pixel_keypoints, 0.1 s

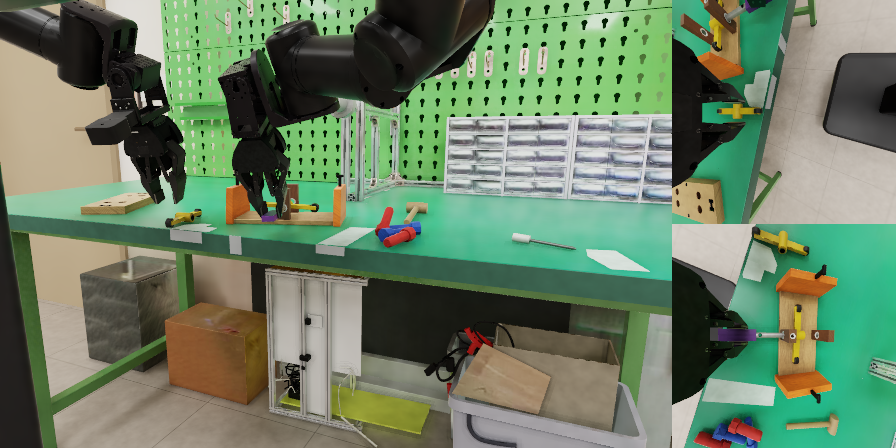R -112 -27 786, 10 83 55, 99 -4 -12, 22. L -313 -53 847, 8 89 45, -98 -1 18, 32. Camera 172, 0 -98 -19

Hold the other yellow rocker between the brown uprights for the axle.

R423381500430477498442476502 L318371501320464501348465500
